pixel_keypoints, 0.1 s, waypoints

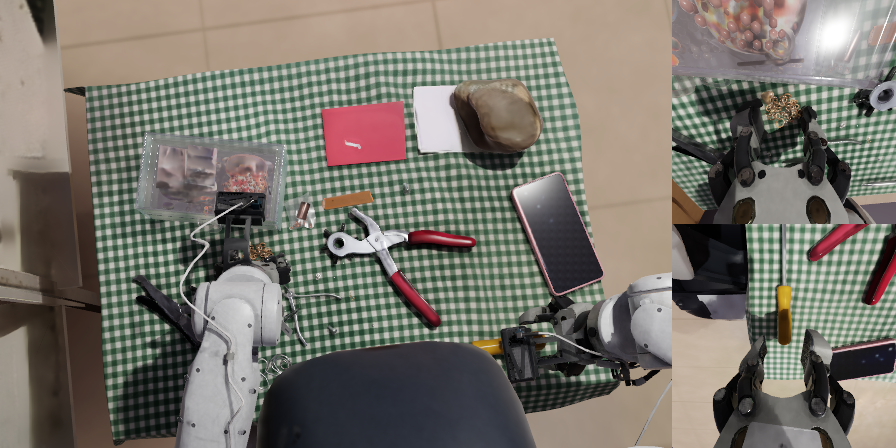R 276 161 1212, -42 21 88, -15 -98 16, 49. L -116 54 1296, 0 -23 97, 100 2 0, 51. Camera 1301, 0 -15 -99

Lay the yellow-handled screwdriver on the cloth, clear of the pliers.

R757660500703713499692634500 L415585501449550500397549501
